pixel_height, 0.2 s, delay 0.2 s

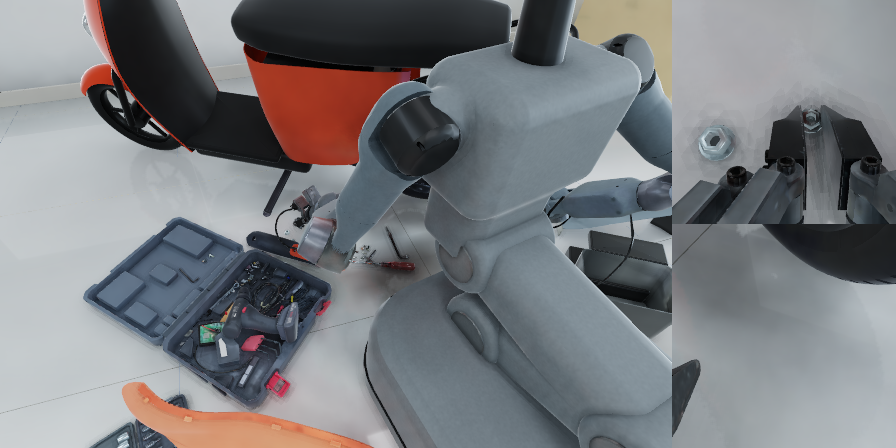R 469 935 1005, -55 60 58, 73 0 69, 101. L -149 1022 1006, -47 73 49, 72 0 70, 11. Camera 1033, 0 71 70, 100 0 0

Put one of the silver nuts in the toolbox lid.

L295214058500500500489
